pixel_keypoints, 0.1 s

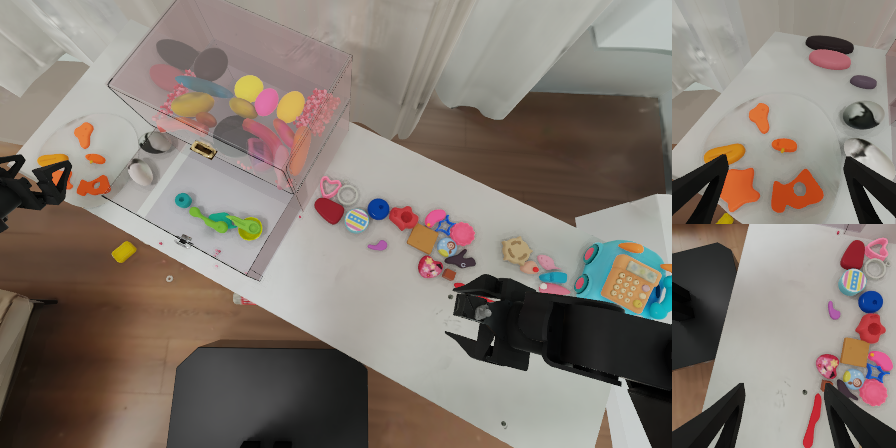R 180 131 464, -49 8 87, 27 -93 24, 60. L -563 -116 601, 10 -70 70, 99 13 -1, 90. Camera 686, 1 -24 -97

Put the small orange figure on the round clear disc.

R707658500616675499626590501 L153474499236417500178407500
